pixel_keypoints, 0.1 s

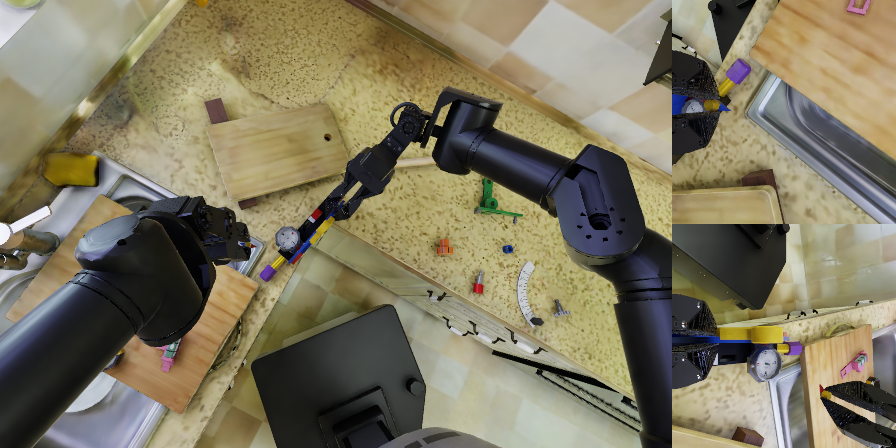R -10 -19 737, -58 63 52, -75 -66 -3, 6. L -176 41 669, 10 16 98, -12 -98 17, 11. Camera 799, 14 -19 -97

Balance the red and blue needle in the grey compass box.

R530433508500496508493487509 L395516503419520501420535504
